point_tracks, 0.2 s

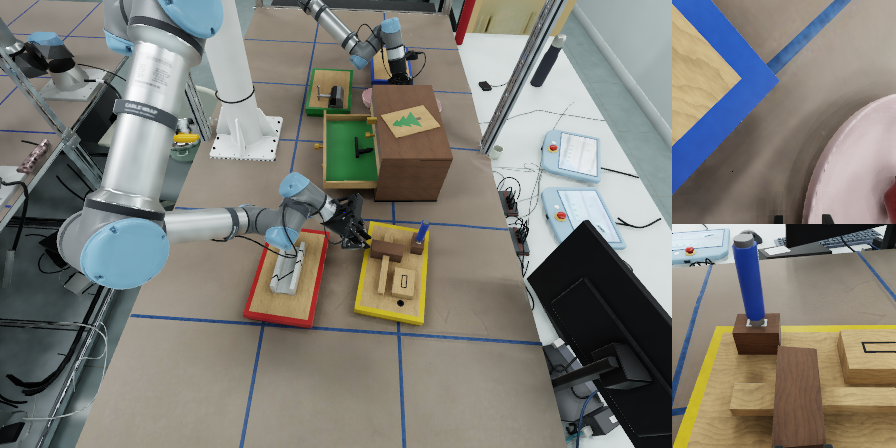R 93 53 1060, 67 50 55, -18 82 -54, 30. L 317 -597 1617, 29 79 54, 61 28 -74, 30. Camera 1006, 1 -57 -82
0: (340.4, 221.6, 0.995)
1: (367.4, 234.5, 1.074)
2: (365.3, 248.4, 1.047)
10: (398.6, 70.1, 1.553)
11: (407.6, 96.5, 1.599)
12: (399.6, 96.5, 1.636)

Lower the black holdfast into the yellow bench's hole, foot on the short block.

10: (398.1, 65.8, 1.541)
11: (407.2, 92.5, 1.587)
12: (399.1, 92.5, 1.624)
